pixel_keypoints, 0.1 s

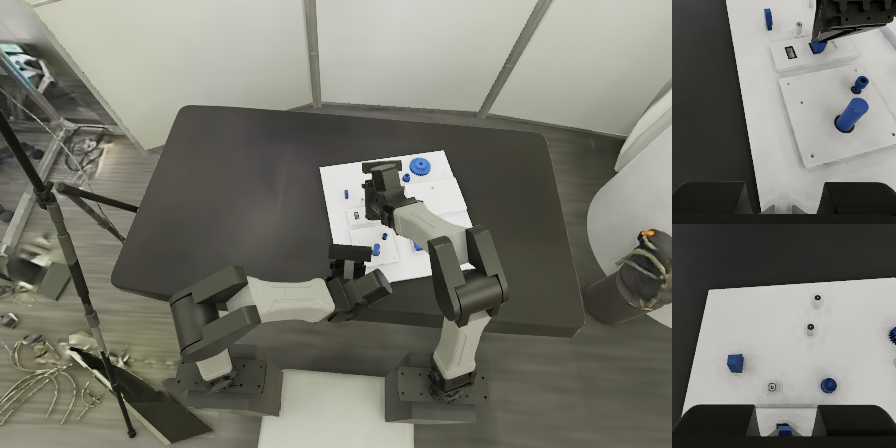R 95 -36 1037, -19 -24 95, 98 -10 16, 9. L 31 146 959, 7 -33 94, 100 7 -5, 15. Camera 934, 0 -47 -88

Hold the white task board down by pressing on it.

R543490504530476506537475503 L508627510515593511504591510
